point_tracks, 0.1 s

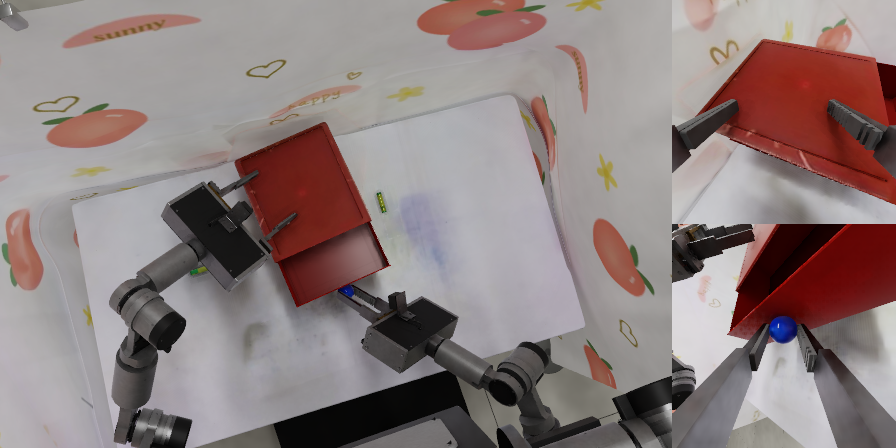R 25 124 1116, -75 -41 52, 64 -23 74, 29. L -111 -45 1085, 58 -48 66, 67 74 -6, 92. Camera 1309, 0 -8 -100
0: (404.9, 328.0, 1.053)
1: (341.2, 298.7, 1.098)
2: (358.5, 290.1, 1.134)
10: (222.0, 231.6, 1.006)
11: (293.2, 221.6, 1.081)
12: (249.5, 173.4, 1.088)

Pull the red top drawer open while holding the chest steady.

0: (406.6, 333.4, 1.053)
1: (348.2, 300.7, 1.108)
2: (355.3, 297.2, 1.123)
10: (222.7, 233.2, 1.010)
11: (293.3, 223.4, 1.087)
12: (249.6, 175.7, 1.094)
